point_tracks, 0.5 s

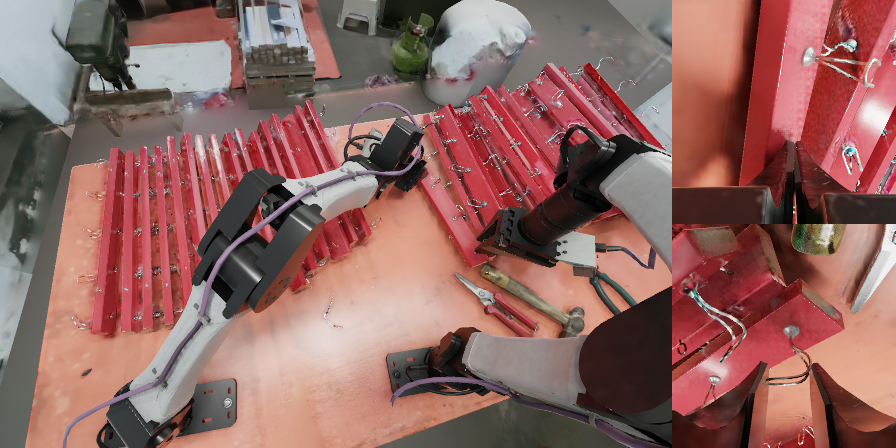R 293 40 526, -4 48 88, -42 79 -45, 24. L 209 -126 644, 55 -28 78, 43 -71 -56, 0. Camera 553, 6 -42 -90
0: (525.1, 212.9, 0.421)
1: (486.8, 235.4, 0.536)
2: (483.1, 253.9, 0.516)
10: (405.3, 179.2, 0.550)
11: (425.2, 168.3, 0.638)
12: (420.1, 175.1, 0.649)

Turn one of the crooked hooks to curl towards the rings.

0: (525.4, 212.9, 0.421)
1: (482.5, 237.7, 0.533)
2: (487.3, 251.5, 0.519)
10: (400.8, 186.4, 0.565)
11: (418.6, 177.9, 0.659)
12: (413.5, 184.3, 0.669)
